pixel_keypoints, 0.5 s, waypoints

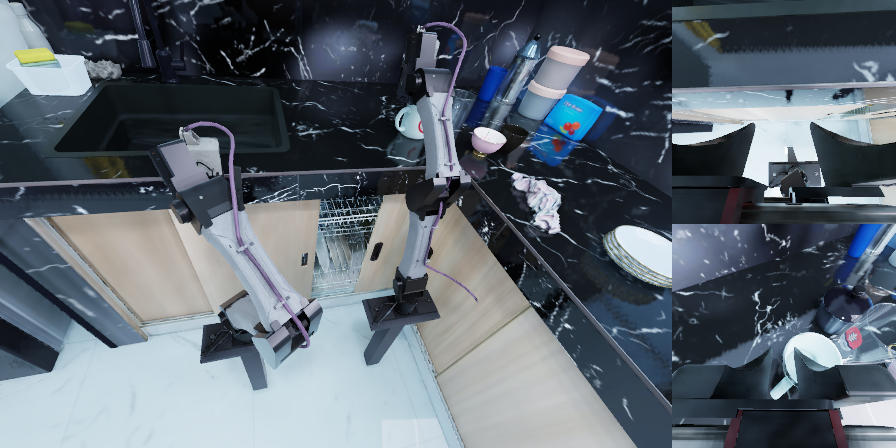R 222 -386 837, 24 -43 87, 95 27 -12, 34. L -284 -50 647, -24 -27 93, 97 -6 23, 87. Camera 416, 11 -68 -72

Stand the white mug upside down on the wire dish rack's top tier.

R574315507569313505576314511
